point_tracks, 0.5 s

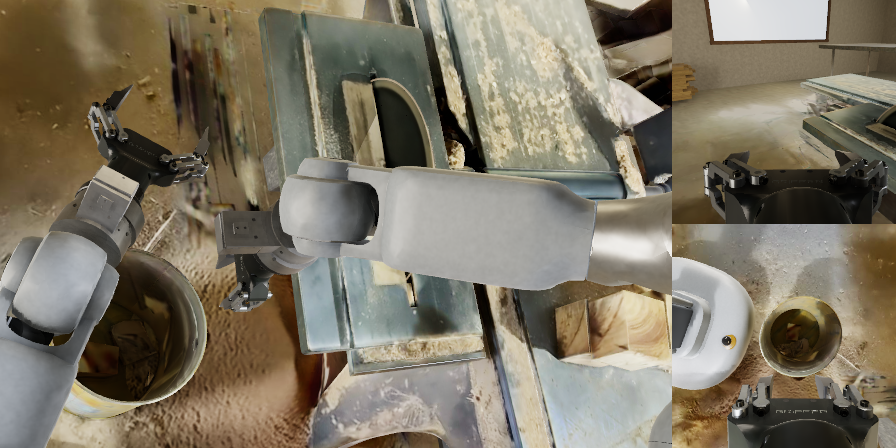R -153 83 908, -50 33 80, -15 -95 29, 50. L -207 -147 847, 19 -70 69, 85 47 24, 102. Camera 860, 42 -33 -85
0: (257.8, 260.3, 0.811)
1: (224.2, 311.4, 0.897)
2: (218.8, 260.4, 0.918)
10: (132.8, 168.2, 0.765)
11: (214.3, 130.6, 0.862)
12: (125.7, 81.1, 0.833)

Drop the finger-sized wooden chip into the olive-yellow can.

done
